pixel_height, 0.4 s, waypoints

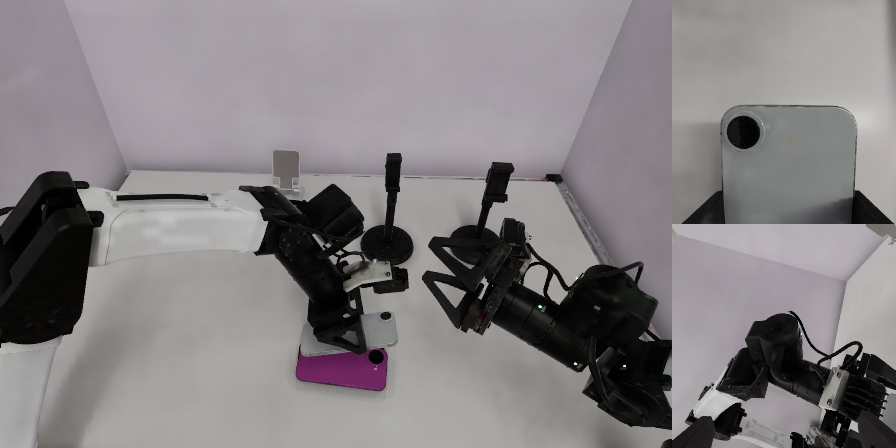R 130 413 388, -80 -8 60, 9 97 24, 87. L 37 569 401, 51 84 -15, 0 -17 -98, 71. Camera 676, 0 67 75, 100 -1 0

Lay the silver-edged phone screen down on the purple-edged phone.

R436264263501500501501 L351358038521517523479
